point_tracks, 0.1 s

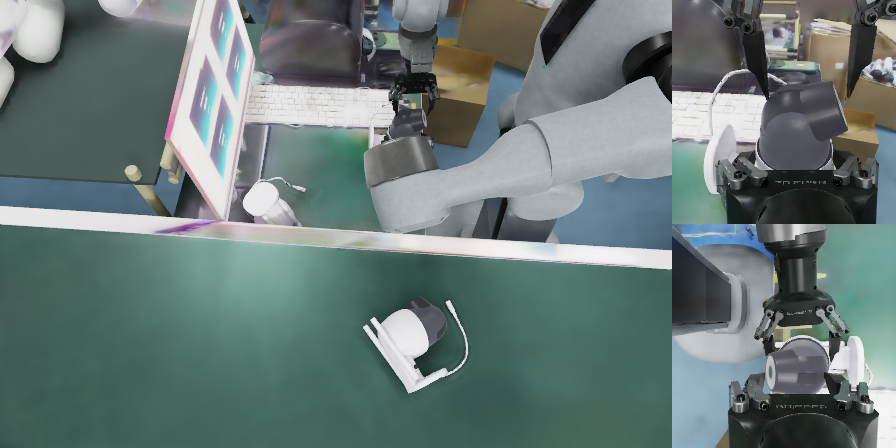R 186 -268 1056, 9 48 87, -100 1 10, 71. L 177 -236 1134, -2 -58 82, 100 -4 0, 87. Camera 947, 0 -46 -89
0: (415.9, 75.9, 0.951)
1: (431.3, 113.6, 1.052)
2: (393.6, 114.8, 1.061)
10: (411.0, 154.5, 1.036)
11: (424.0, 133.2, 1.134)
12: (383.2, 134.9, 1.134)

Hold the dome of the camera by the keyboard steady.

0: (421.9, 75.6, 0.950)
1: (437.9, 112.9, 1.049)
2: (400.3, 114.8, 1.059)
10: (411.1, 154.6, 1.036)
11: (420.7, 133.3, 1.134)
12: (386.5, 134.8, 1.134)
